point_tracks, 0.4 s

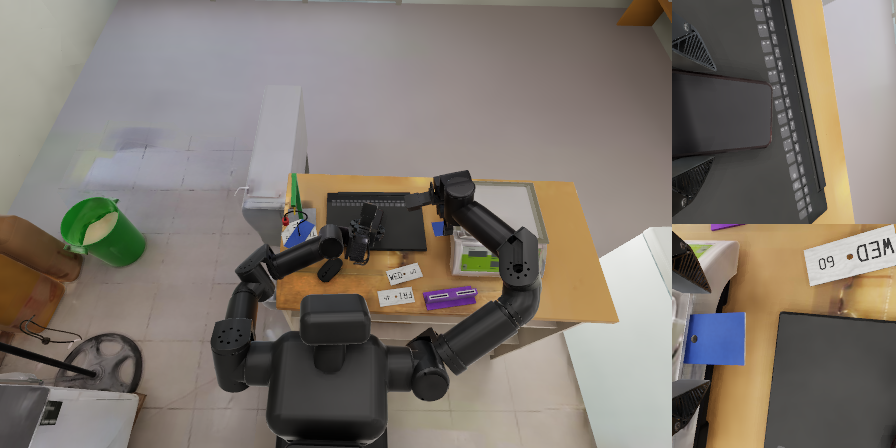R 374 -1 1263, 21 46 87, -9 -87 48, 76. L 125 6 1374, 21 -25 94, 95 26 -15, 76. Camera 1255, 0 -48 -88
0: (445.4, 206.4, 1.160)
1: (447.0, 235.9, 1.240)
2: (440.5, 211.7, 1.287)
10: (364.6, 234.4, 1.261)
11: (381.4, 228.9, 1.367)
12: (356.8, 222.2, 1.381)

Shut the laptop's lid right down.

0: (445.5, 207.8, 1.166)
1: (447.2, 237.3, 1.245)
2: (440.5, 213.4, 1.292)
10: (364.7, 234.2, 1.261)
11: (380.1, 228.3, 1.368)
12: (358.3, 222.3, 1.380)
